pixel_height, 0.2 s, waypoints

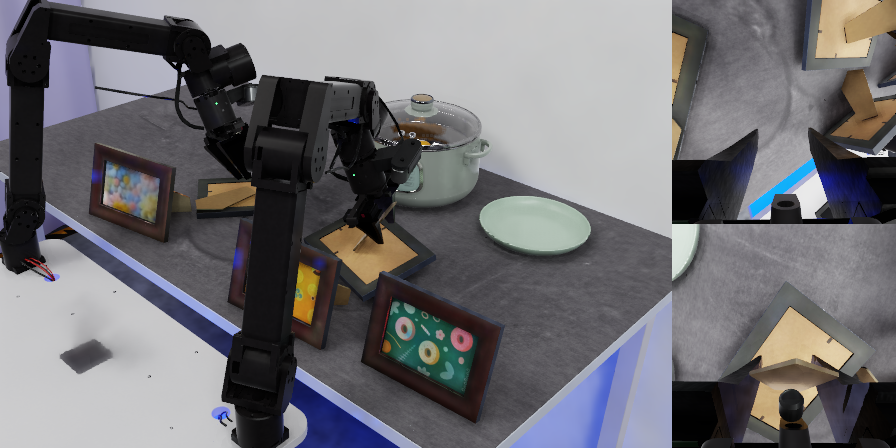R 82 670 1134, 32 95 6, -39 19 -90, 49. L -160 633 1257, 38 87 -31, 38 -45 -81, 50. Camera 772, 0 50 86, 100 -1 0

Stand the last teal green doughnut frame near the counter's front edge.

R383219115502470488458 L209146183488487506512
